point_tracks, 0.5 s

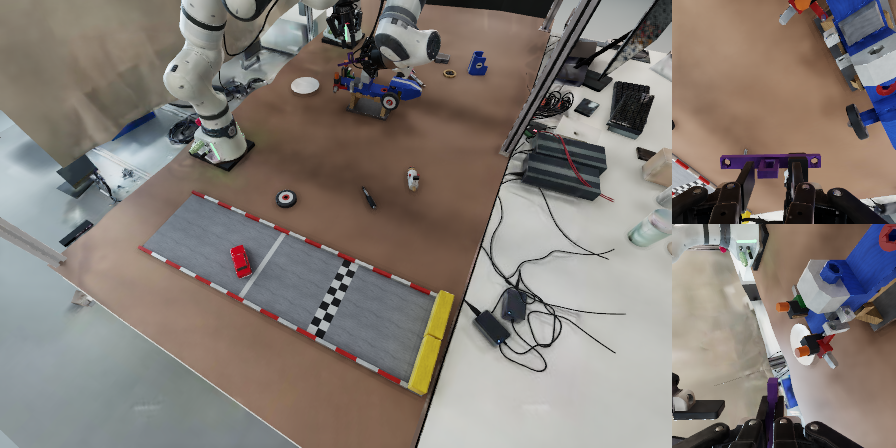R 86 -598 1105, -52 -31 80, 20 86 47, 8. L 46 -645 1081, 20 86 47, 84 -40 37, 36. Camera 869, -2 -56 -83
0: (380.4, 56.1, 1.009)
1: (358.9, 56.0, 1.098)
2: (360.2, 64.6, 1.111)
10: (342.5, 3.4, 1.025)
11: (355.3, 42.4, 1.091)
12: (342.5, 45.1, 1.071)

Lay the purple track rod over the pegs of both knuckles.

0: (380.6, 56.2, 1.009)
1: (359.4, 57.4, 1.100)
2: (360.3, 63.5, 1.110)
10: (343.3, 11.4, 1.027)
11: (356.2, 49.7, 1.092)
12: (343.5, 52.6, 1.071)
